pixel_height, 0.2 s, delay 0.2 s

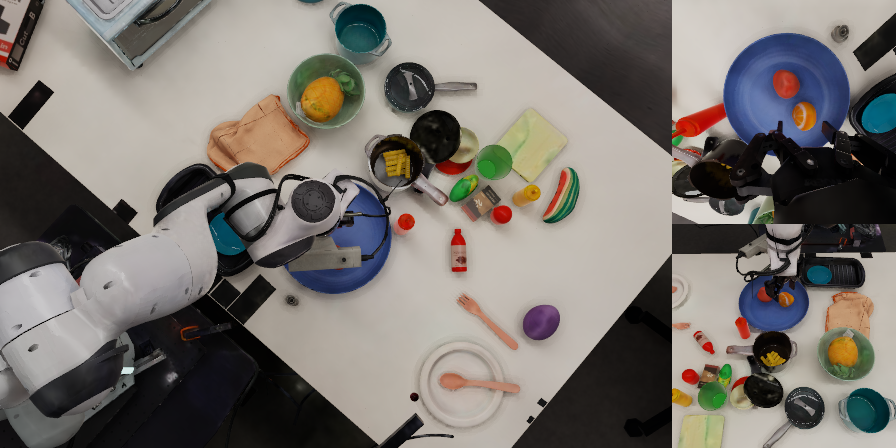R -31 1335 157, 1 100 0, -100 1 -5, 71. Camera 1410, 0 99 12, 100 0 0

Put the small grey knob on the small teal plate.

R306256108500513502499
